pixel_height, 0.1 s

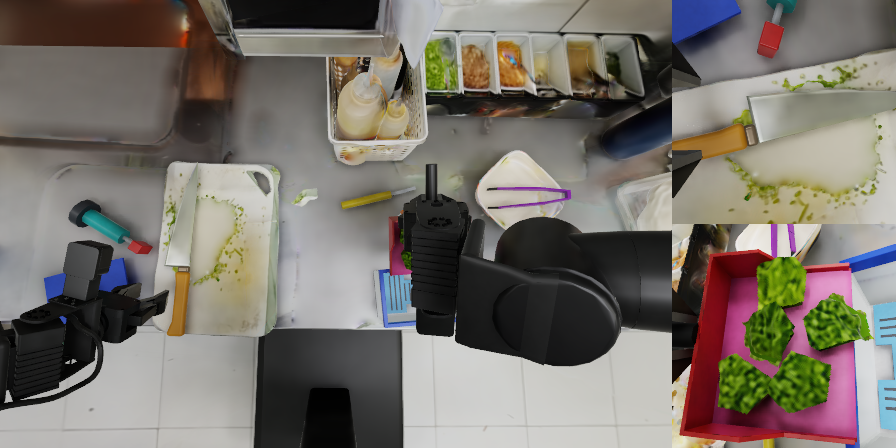R 155 506 101, 23 85 47, -97 25 3, 18. L -338 626 -46, 11 96 26, 97 -5 -23, 49. Camera 707, 1 99 14, 100 -1 0

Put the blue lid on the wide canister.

R432208202503500500482 L139295086503508498502
